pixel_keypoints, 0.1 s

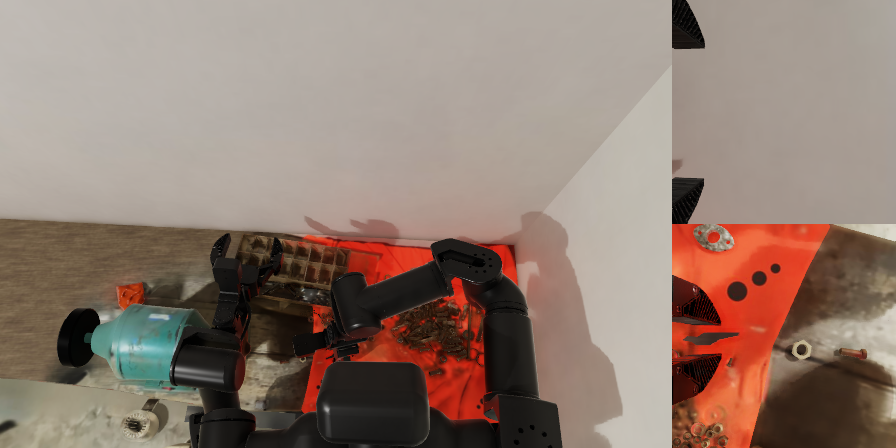R 0 351 1201, -13 48 87, -25 -86 44, 26. L -196 26 1053, 9 -75 66, 100 8 -5, 105. Camera 1249, 0 -46 -89

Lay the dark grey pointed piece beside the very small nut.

R506677503502708501497679504
